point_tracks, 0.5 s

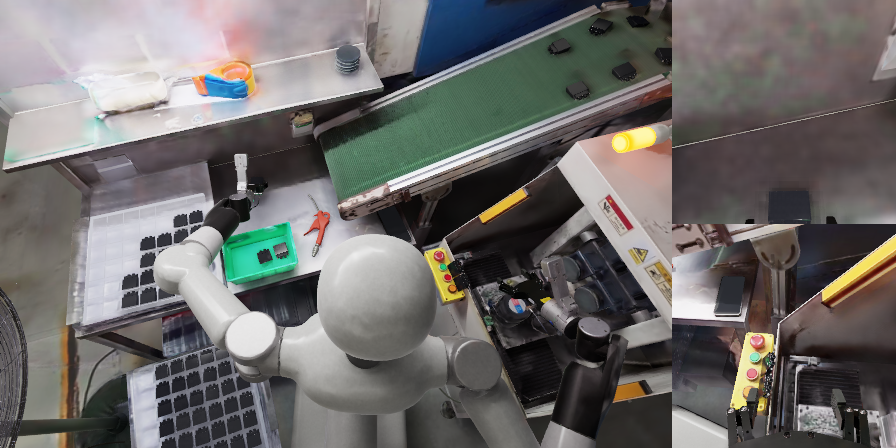R 500 153 1025, -25 -41 88, 95 -30 13, 69. L -319 -156 1417, -2 -42 91, 100 -3 0, 69. Camera 1224, -1 -47 -88
0: (545.5, 303.9, 0.920)
1: (499.3, 283.2, 1.019)
2: (527.3, 273.1, 1.031)
10: (247.9, 194.7, 1.308)
11: (265.5, 183.6, 1.417)
12: (242.8, 184.3, 1.416)

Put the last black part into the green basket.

10: (248.7, 194.1, 1.318)
11: (266.1, 183.2, 1.428)
12: (243.3, 184.0, 1.427)
